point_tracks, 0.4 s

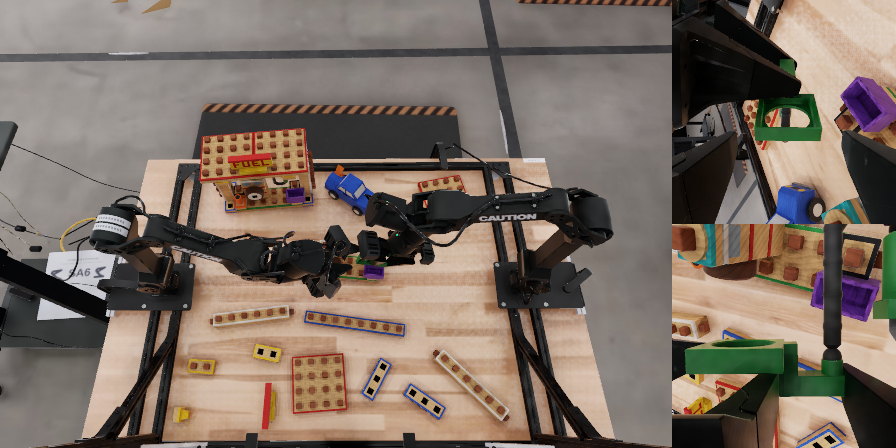R 105 90 938, -39 51 76, 91 11 39, 31. L 37 78 920, 82 -7 56, -35 71 60, 55. Camera 1050, -1 -42 -91
0: (408.5, 237.6, 0.846)
1: (371.7, 262.0, 0.928)
2: (390.6, 263.6, 0.948)
10: (306.8, 264.9, 0.852)
11: (346.2, 268.9, 0.943)
12: (358.6, 247.0, 0.897)

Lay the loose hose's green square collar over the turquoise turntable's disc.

0: (408.5, 237.7, 0.846)
1: (374.8, 262.4, 0.931)
2: (387.7, 263.4, 0.945)
10: (309.7, 264.3, 0.855)
11: (348.7, 268.1, 0.945)
12: (361.1, 246.4, 0.900)
